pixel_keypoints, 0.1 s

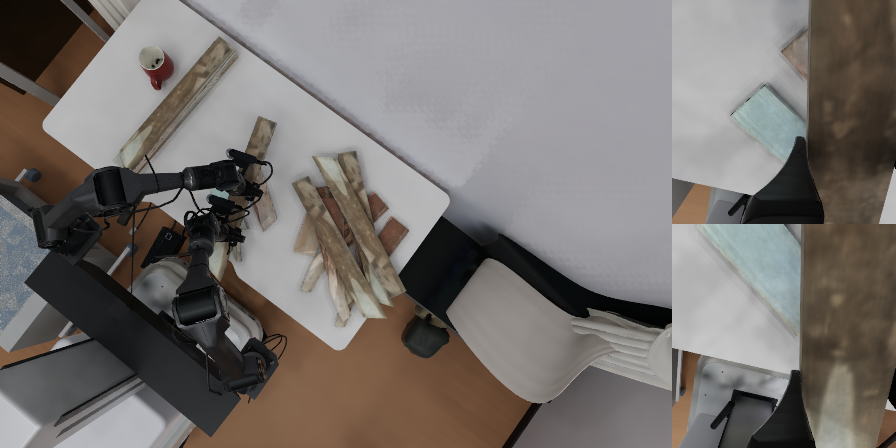R -321 25 1334, 0 9 100, 95 32 -3, 62. L -277 -100 1344, -2 9 100, 94 33 -2, 61. Camera 1443, 0 -8 -100

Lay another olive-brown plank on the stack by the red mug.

R380508500383509500399517500 L398438500412453500399445500
